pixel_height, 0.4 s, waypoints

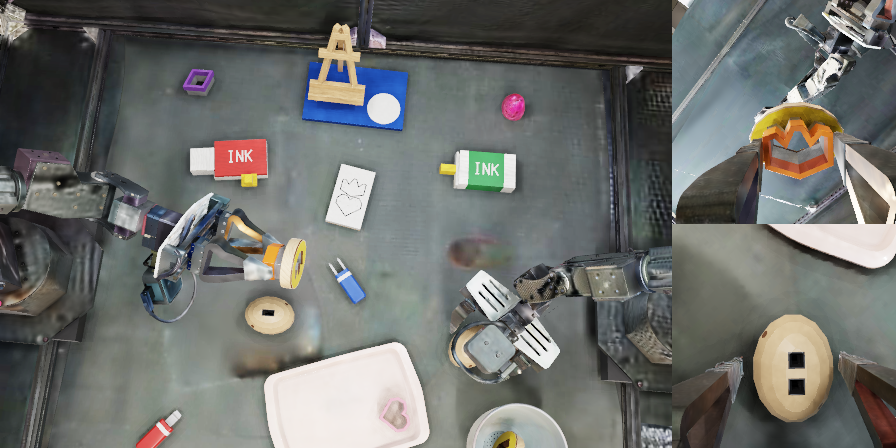R 213 986 77, -38 87 -32, -67 -1 75, 64. L -67 772 158, 93 5 -36, 22 71 66, 44. Camera 1015, 1 97 25, 100 -1 0

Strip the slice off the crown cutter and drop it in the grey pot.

R485331098507500500501 L334269263490499472456
